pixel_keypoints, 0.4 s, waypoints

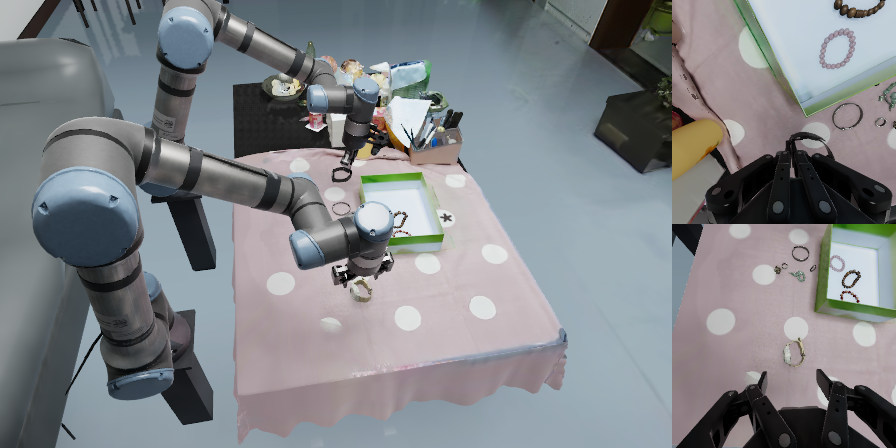R 58 136 1082, -4 46 89, 96 -22 16, 76. L 38 -182 1448, -15 61 78, -38 69 -61, 4. Camera 996, 0 -69 -72

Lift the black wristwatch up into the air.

R528555499505590499542576499 L514367417506417420506413417
